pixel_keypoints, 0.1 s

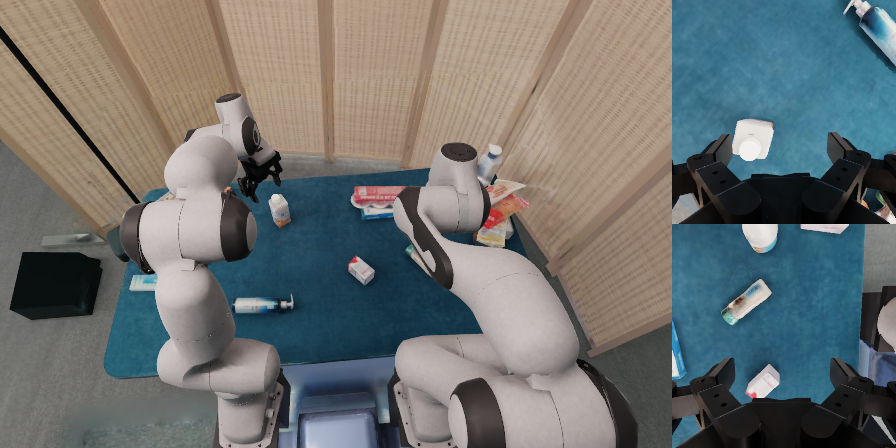R 247 41 1024, 2 56 83, 2 83 -56, 85. L -219 -101 1218, 17 68 71, -68 60 -41, 85. Camera 1192, -1 -53 -84

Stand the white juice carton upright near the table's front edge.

L422400537422458532448434527
